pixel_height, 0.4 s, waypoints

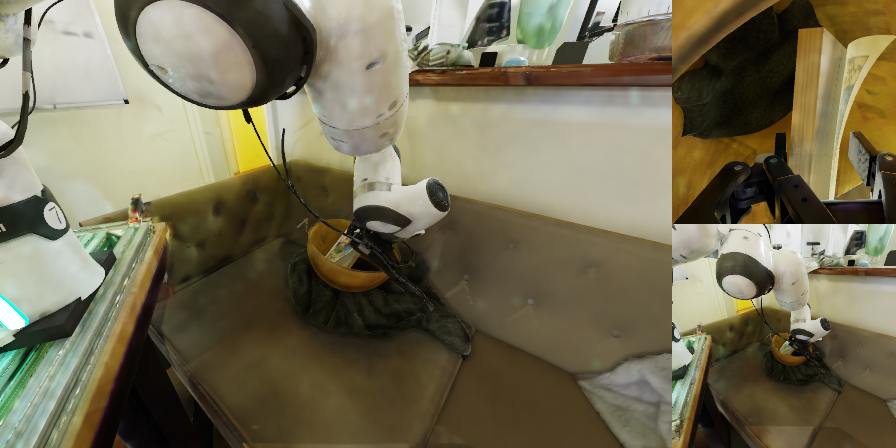R 56 439 667, -38 71 59, -79 -58 20, 50. Camera 609, -1 48 88, 100 2 0

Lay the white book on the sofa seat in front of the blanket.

R351219254501499503450
